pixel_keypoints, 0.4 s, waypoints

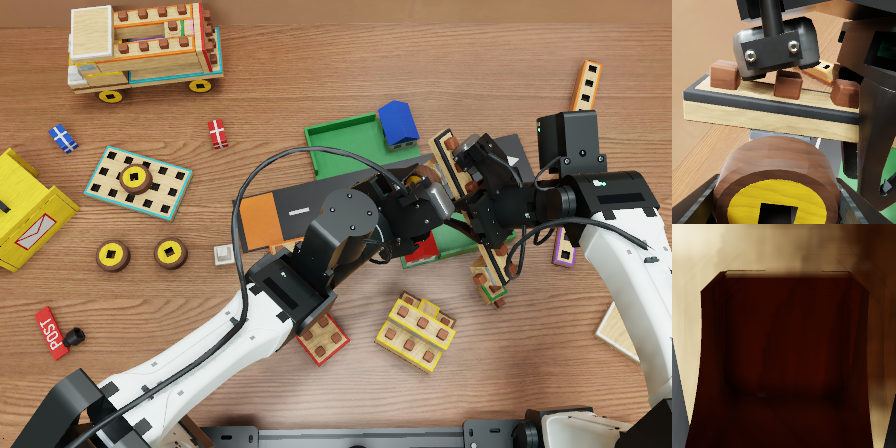R 157 -18 772, -65 4 76, 64 -52 57, 27. L 108 -47 725, 68 -52 52, 54 83 13, 51. Camera 899, 0 -34 -94

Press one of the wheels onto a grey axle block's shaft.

R693473500609486510617476490 L524519508591460504578429511
